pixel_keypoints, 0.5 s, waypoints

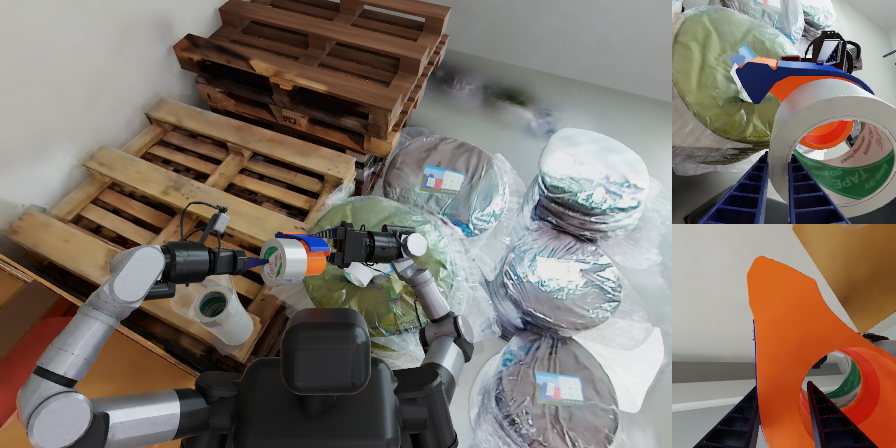R -63 50 922, -94 -9 -33, -10 100 -1, 37. L -177 88 880, 72 -1 70, 70 3 -71, 17. Camera 1247, -2 -54 -84

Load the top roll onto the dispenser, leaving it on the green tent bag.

R519534499477519499475540500 L391557517437553523433552509
